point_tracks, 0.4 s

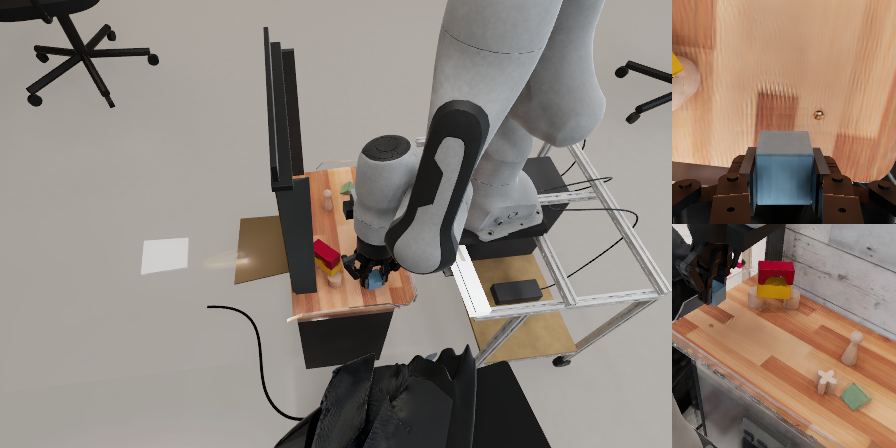R 76 111 852, 1 68 73, 97 -18 15, 27. Camera 819, 1 -57 -82
0: (377.4, 240.0, 0.764)
1: (362.6, 280.9, 0.849)
2: (384.7, 276.2, 0.856)

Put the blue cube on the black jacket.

0: (370.4, 248.2, 0.778)
1: (364.3, 286.0, 0.865)
2: (373.5, 283.5, 0.868)
